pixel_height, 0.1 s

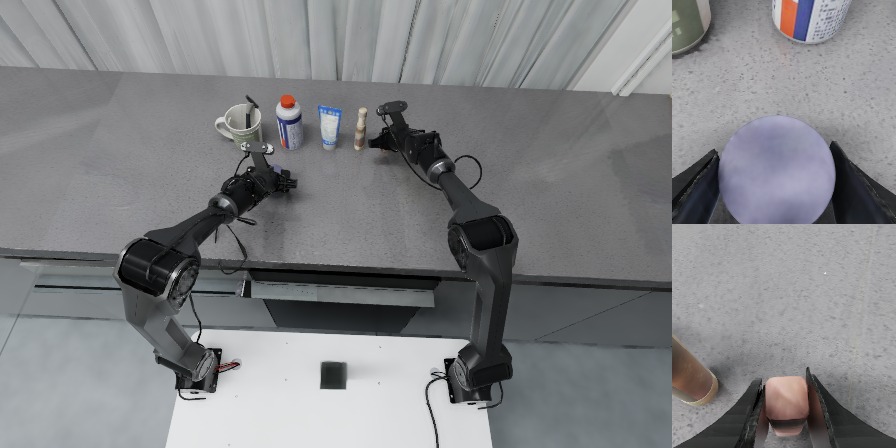R 153 741 682, -20 65 73, 96 1 26, 19. L -144 763 559, 7 71 70, 99 0 -10, 55. Camera 795, 2 88 48, 100 -2 0

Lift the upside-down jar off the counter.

R390132058506500499533 L273176032500500500460
